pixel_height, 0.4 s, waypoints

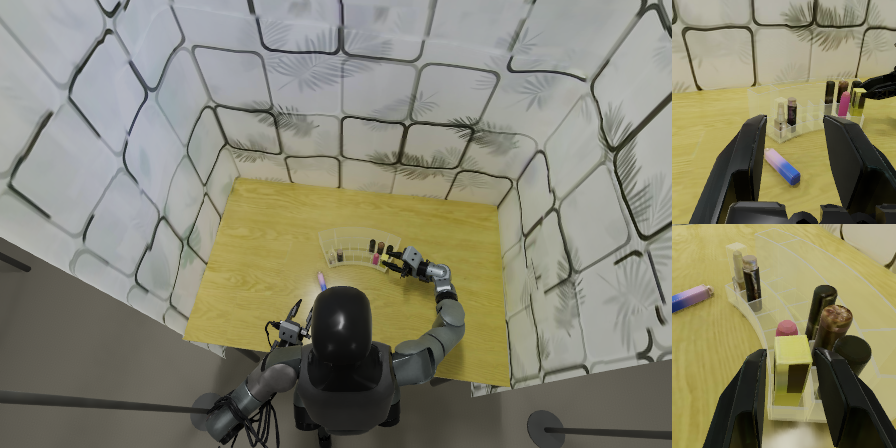R 146 1097 453, -85 30 43, 46 1 89, 28. L -97 1020 284, 39 -3 92, 92 1 -39, 34. Camera 1177, -1 88 47, 100 2 0

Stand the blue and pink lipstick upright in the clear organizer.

R394262109499491496499 L307306157500500500501
